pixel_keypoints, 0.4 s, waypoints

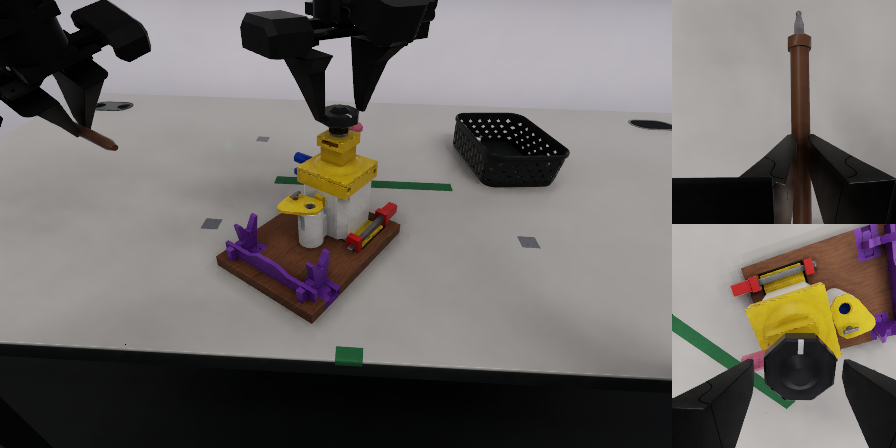R 4 -129 390, -2 80 60, -80 35 -49, 56. L -272 -105 381, -19 47 86, 57 -66 49, 11. Camera 301, 2 -80 -60

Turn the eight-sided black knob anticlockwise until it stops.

R507140515531321514473343509 L177187500252345494235360507
